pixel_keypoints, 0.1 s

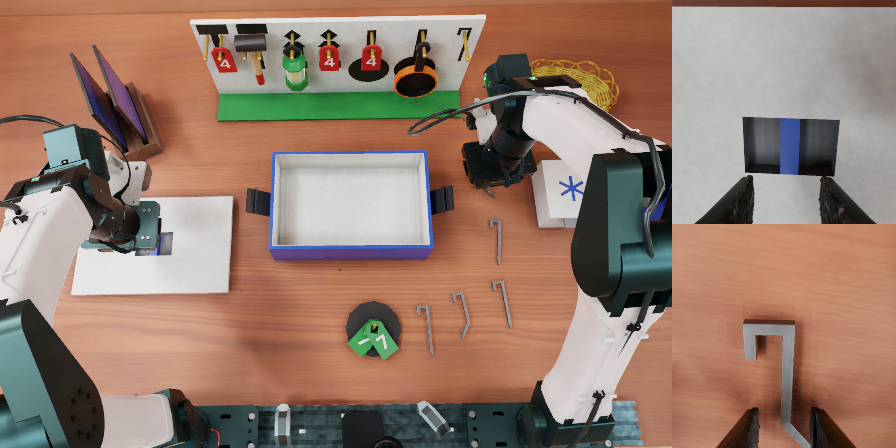R 252 -73 842, 1 33 94, 99 -14 4, 27. L -299 16 764, -3 18 98, 100 -2 3, 33. Camera 795, -1 -32 -95

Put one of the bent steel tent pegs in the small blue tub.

R667379508633431508657427507 L275494500324515500292516500
